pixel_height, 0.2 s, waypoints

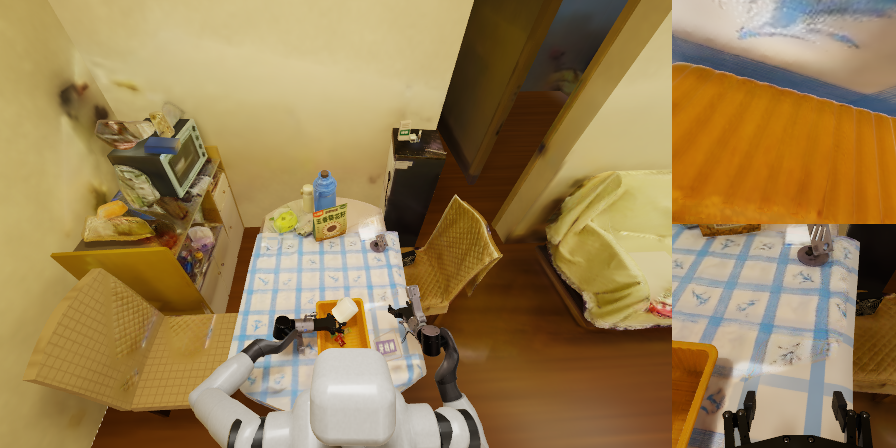R 274 1088 541, -18 59 78, 98 2 21, 71. L 42 1146 493, 93 31 21, -29 24 93, 7. Camera 1254, 1 74 68, 100 -1 0

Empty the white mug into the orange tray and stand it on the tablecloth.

R399306166500500500500 L343323110500500500493
